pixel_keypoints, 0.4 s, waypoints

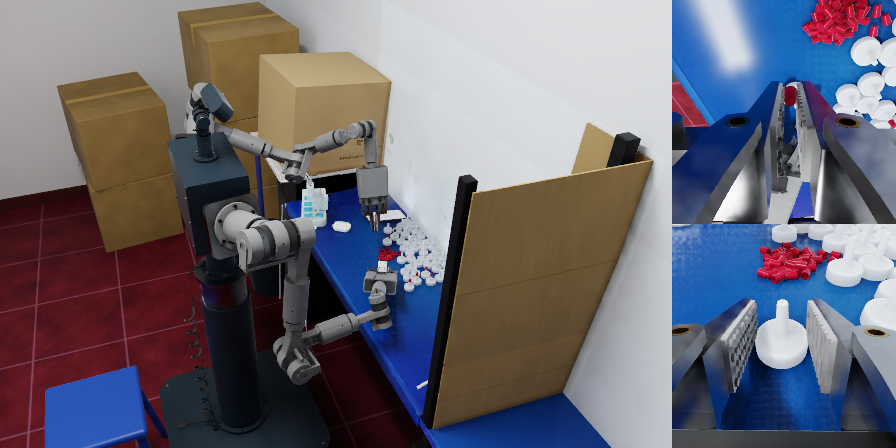R 155 153 1993, 13 -16 98, 99 9 -12, 30. L 129 7 1997, 7 96 28, 98 -12 16, 7. Camera 1275, 0 -83 -56

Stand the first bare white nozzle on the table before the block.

R545584500541570500553571501 L533494538537544537532545538
